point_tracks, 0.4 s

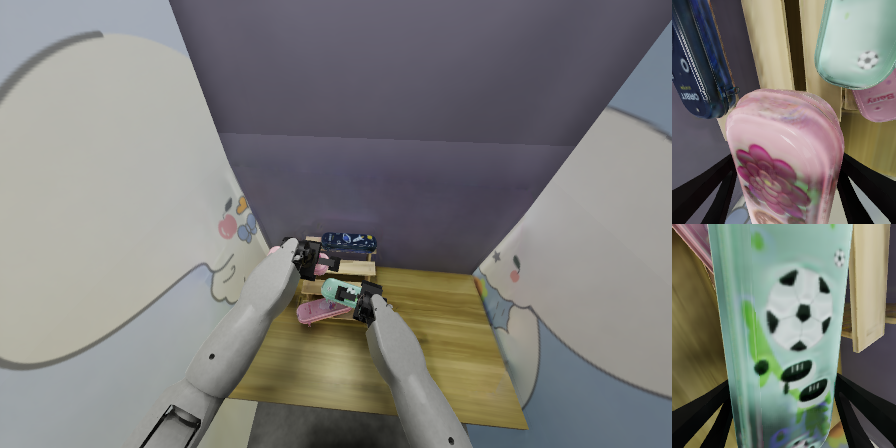R 103 266 786, 3 26 97, 31 -92 23, 78. L -82 133 783, 10 31 95, -20 94 -28, 78. Base. Camera 932, -1 -72 -69
0: (369.6, 303.5, 0.670)
1: (361.7, 315.0, 0.775)
2: (369.7, 286.7, 0.798)
10: (303.9, 256.6, 0.669)
11: (308.9, 276.8, 0.769)
12: (315.4, 248.8, 0.797)
base: (0.000, 0.000, 0.000)

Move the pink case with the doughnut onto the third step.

0: (364.1, 303.1, 0.686)
1: (359.0, 308.8, 0.795)
2: (363.9, 292.3, 0.809)
10: (314.8, 250.5, 0.659)
11: (320.2, 265.6, 0.764)
12: (323.9, 249.3, 0.780)
